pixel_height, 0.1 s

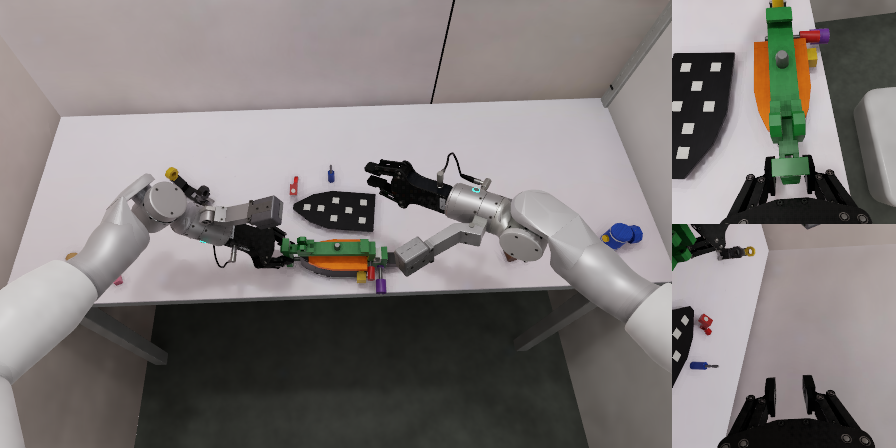R 55 638 431, -83 22 51, -17 -97 15, 25. L -102 803 364, 71 70 2, -1 4 -100, 26. Camera 867, -1 88 47, 100 1 0

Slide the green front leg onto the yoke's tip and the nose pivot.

R373175229500500500501 L288251067500500500474
